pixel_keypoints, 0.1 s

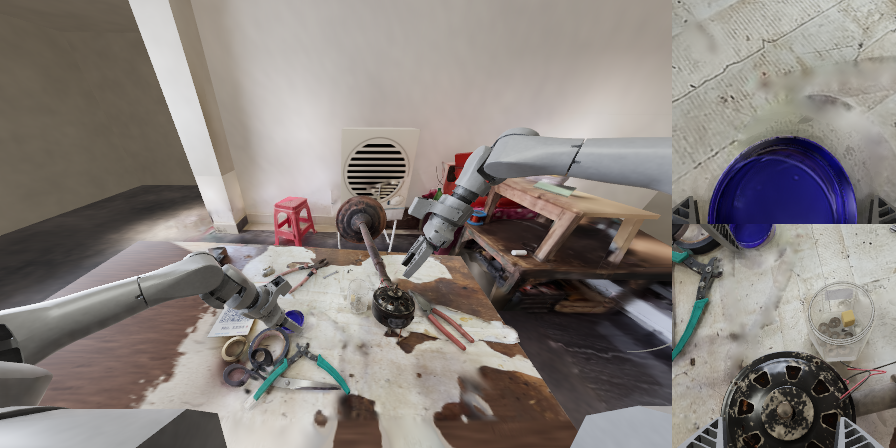R 218 134 577, -43 82 37, 27 -27 92, 61. L -165 351 684, 27 63 73, 75 33 -57, 95. Base. Camera 667, 0 -87 -50

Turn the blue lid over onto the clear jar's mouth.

R595518500572576492570555507 L438630499464658504447631495 B500500500
